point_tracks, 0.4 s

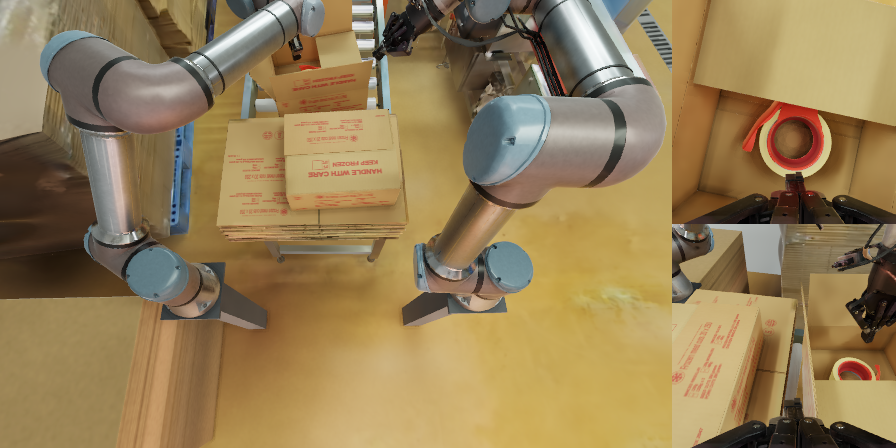R 110 -438 872, -67 36 65, -16 -92 34, 1. L -122 -514 1033, 6 35 94, 36 87 -35, 0. Camera 1822, 0 -36 -93
0: (416.9, 18.9, 0.793)
1: (379.5, 57.2, 0.868)
2: (377.9, 51.2, 0.875)
10: (288.6, 20.0, 0.921)
11: (297.2, 58.1, 1.029)
12: (295.1, 53.5, 1.036)

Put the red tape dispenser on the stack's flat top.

0: (416.9, 18.9, 0.793)
1: (379.5, 57.1, 0.868)
2: (377.9, 51.3, 0.875)
10: (295.4, 25.2, 0.929)
11: (302.0, 62.3, 1.038)
12: (299.9, 57.7, 1.045)
